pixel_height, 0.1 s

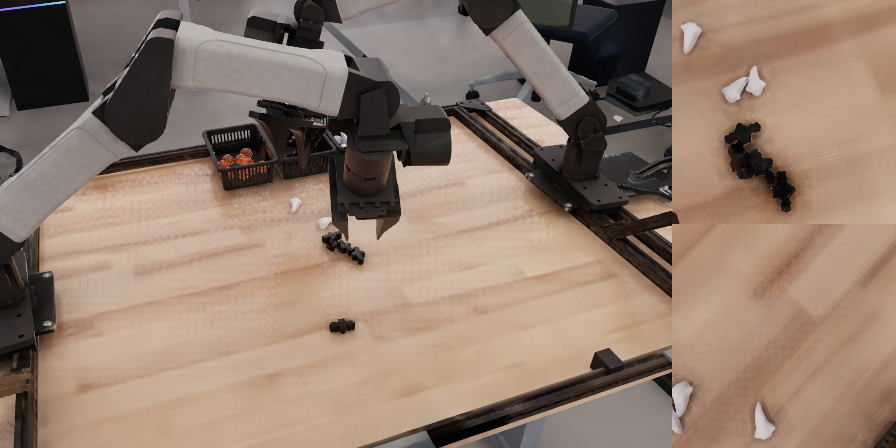R -72 508 918, -23 91 -35, -88 -5 47, 40. L 39 519 714, -3 84 54, 100 -1 7, 41. Camera 595, 0 57 82, 100 0 0

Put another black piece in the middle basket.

R294177056500500496501 L361237055500502501501
